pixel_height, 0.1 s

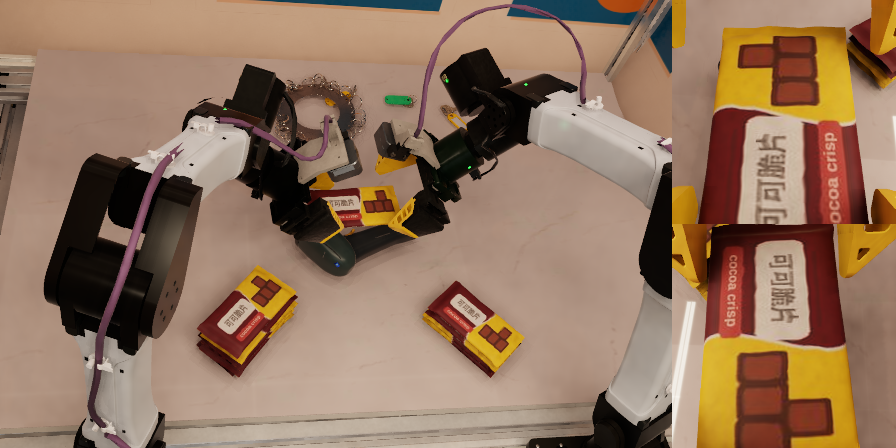R 181 731 597, -68 73 -12, -14 3 99, 92. L 100 738 578, 77 63 11, 17 -3 -98, 66. Camera 887, 12 80 59, 99 -14 0

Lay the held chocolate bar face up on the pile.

R383201152500498503501 L331204149500500500459
